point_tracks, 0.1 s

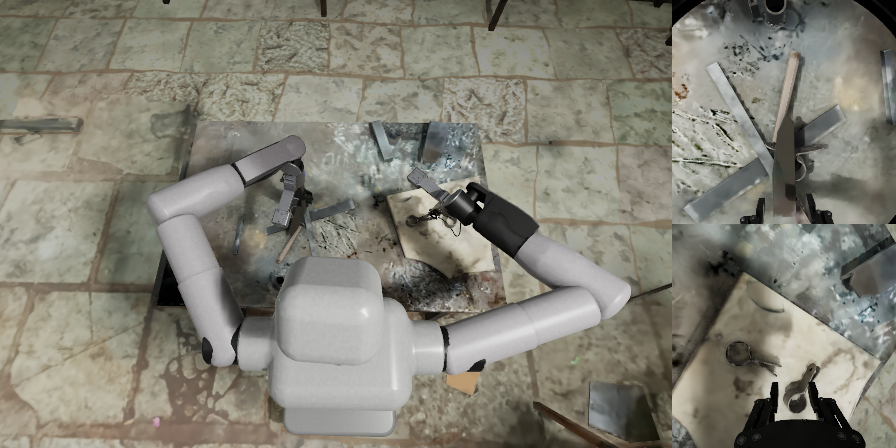R 320 -56 1111, 5 -4 100, 71 -71 -7, 33. L -122 -74 1144, -3 37 93, -97 -24 7, 49. Camera 1134, -1 -38 -92
0: (446.7, 206.0, 0.992)
1: (430.7, 212.2, 1.113)
2: (442.9, 200.3, 1.109)
10: (295.9, 183.8, 1.033)
11: (288.7, 198.9, 1.146)
12: (308.9, 203.8, 1.142)

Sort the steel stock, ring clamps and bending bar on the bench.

0: (446.7, 206.0, 0.992)
1: (430.7, 212.2, 1.113)
2: (442.9, 200.3, 1.110)
10: (295.9, 184.8, 1.040)
11: (288.8, 199.9, 1.154)
12: (309.2, 204.8, 1.148)
